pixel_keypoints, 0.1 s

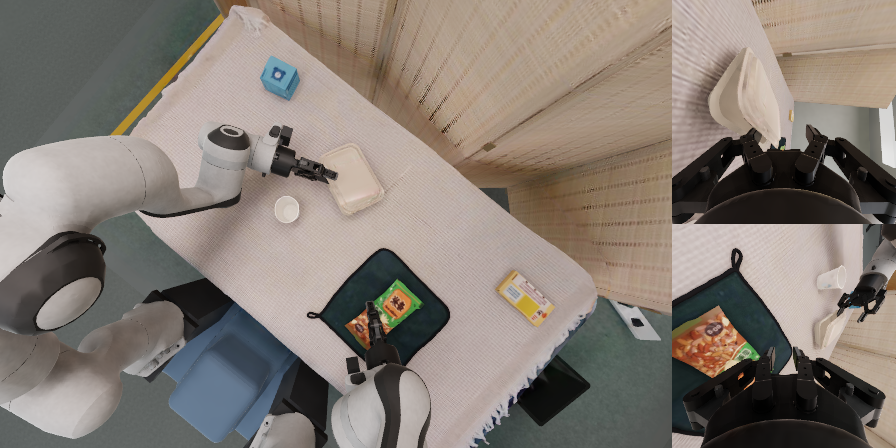R 90 226 734, -10 -60 80, -14 -78 -60, 30. L -15 -126 780, 93 28 22, 23 2 -97, 70. Camera 877, -1 -5 -100

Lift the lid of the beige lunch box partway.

R536678503529620499528605504 L452409492499427486491433498
